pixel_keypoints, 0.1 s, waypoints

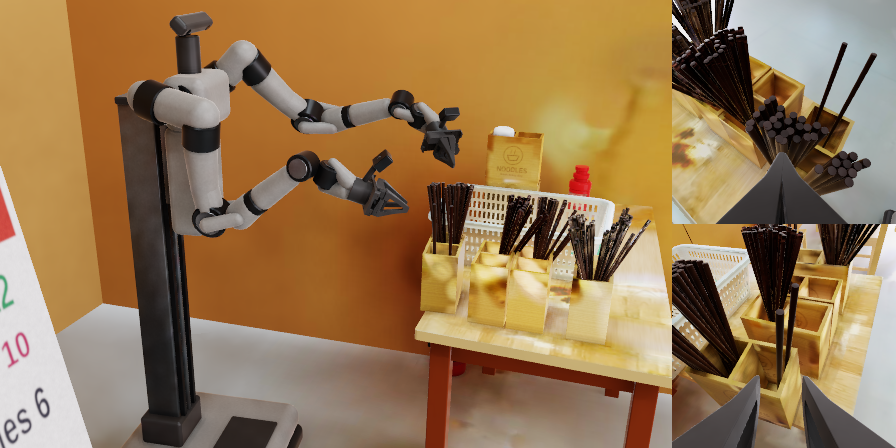R 156 -43 1698, 93 30 22, 6 47 -88, 27. L 298 -155 1866, 24 75 -61, -96 10 -26, 0. Base. Camera 826, 0 -94 -34

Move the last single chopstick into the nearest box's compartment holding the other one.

R518448501564464503568479500 L600358498 B500500500
